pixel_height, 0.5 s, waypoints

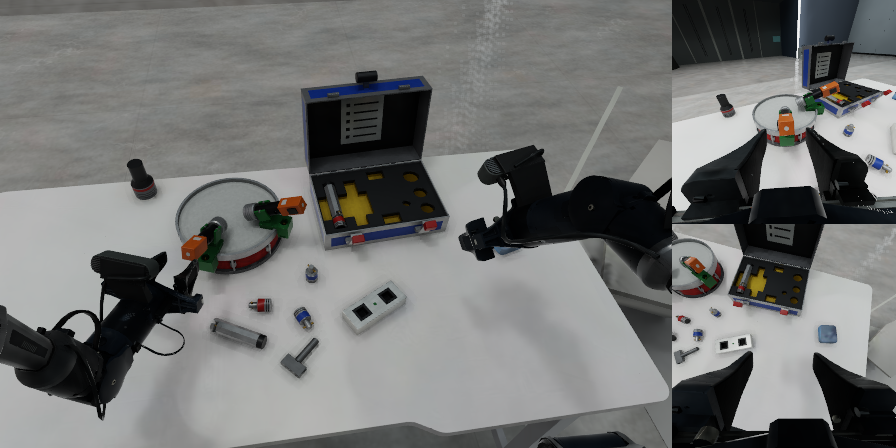R 240 520 436, -23 82 52, 92 1 39, 76. L -236 589 420, 21 25 94, 98 0 -21, 49. Camera 723, 1 76 65, 100 -2 0

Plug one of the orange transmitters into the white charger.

R493231203500500500501 L193250118502501499491
